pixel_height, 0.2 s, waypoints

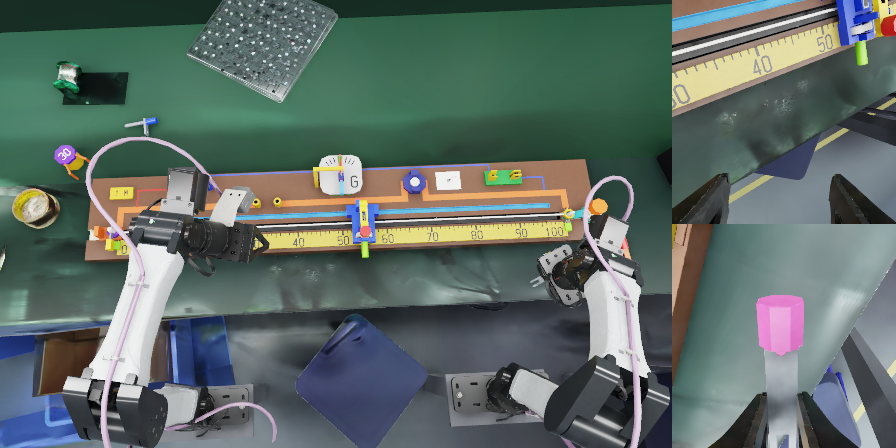R 438 996 166, 3 99 12, 45 10 -89, 13. L -158 886 211, 52 85 11, 84 -48 -25, 46. Camera 1084, 0 96 27, 100 0 0

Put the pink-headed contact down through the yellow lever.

R532279084503471508487 L264246206525520491501
